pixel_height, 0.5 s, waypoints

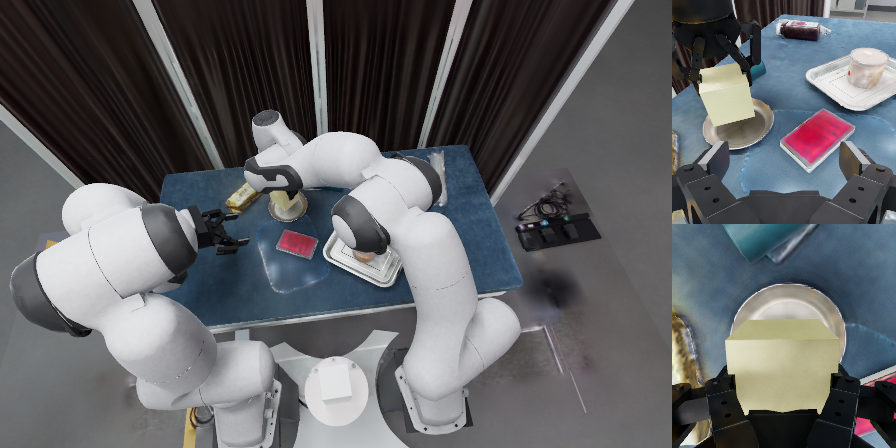R -193 1012 693, 0 100 0, 74 0 -67, 58. L -300 955 521, 76 49 44, 48 4 -88, 85. Camera 1110, -2 87 49, 100 2 0

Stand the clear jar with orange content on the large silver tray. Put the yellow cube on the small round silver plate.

R284191101500500499460 L234231151496502499501
